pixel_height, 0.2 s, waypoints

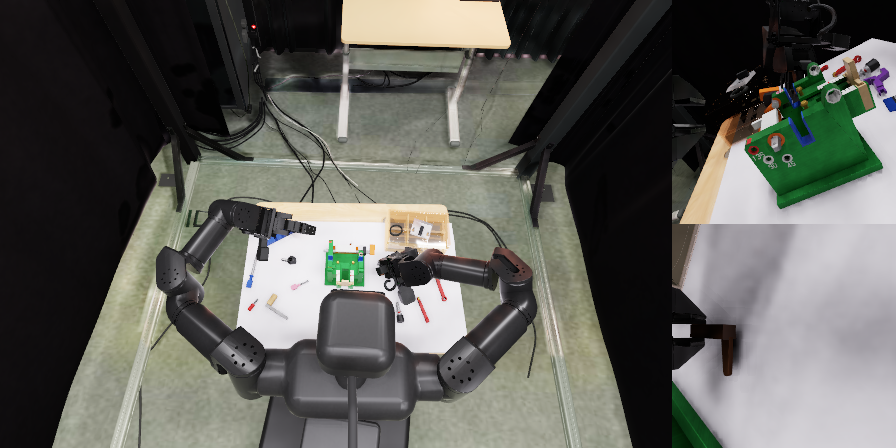R 186 1313 516, -21 87 46, -91 0 -41, 9. L -73 1152 573, 89 45 2, -41 79 46, 14. Camera 1337, 1 89 46, 100 -1 0

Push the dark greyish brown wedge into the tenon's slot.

R383261042501500500491 L312230185500500500499
